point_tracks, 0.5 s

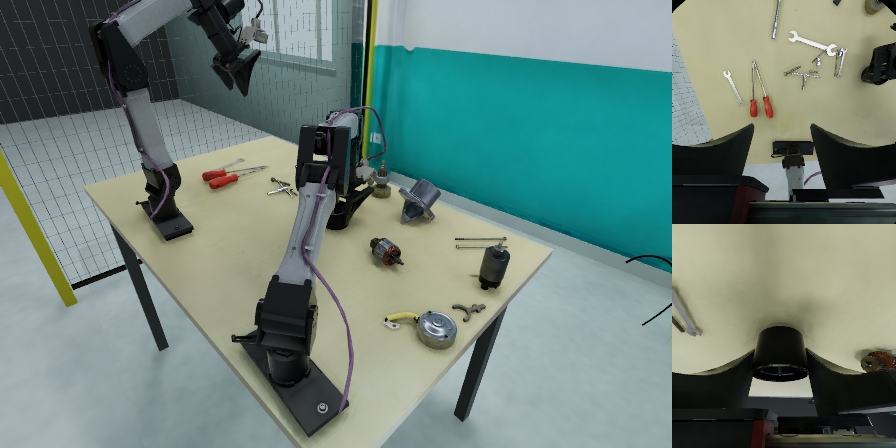R 3 -25 980, 1 84 54, 78 33 -53, 71. L -274 -383 1014, 37 58 73, 62 43 -65, 87. Camera 529, 0 -85 -53
0: (336.8, 174.1, 0.916)
1: (324.1, 209.5, 1.005)
2: (350.4, 220.3, 0.956)
10: (211.7, 47.2, 0.927)
11: (247.0, 90.8, 0.979)
12: (229.9, 83.8, 1.049)

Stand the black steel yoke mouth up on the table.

0: (336.8, 172.9, 0.916)
1: (326.9, 209.5, 0.999)
2: (347.0, 217.8, 0.963)
10: (211.7, 47.2, 0.927)
11: (247.0, 90.7, 0.979)
12: (230.0, 83.7, 1.049)
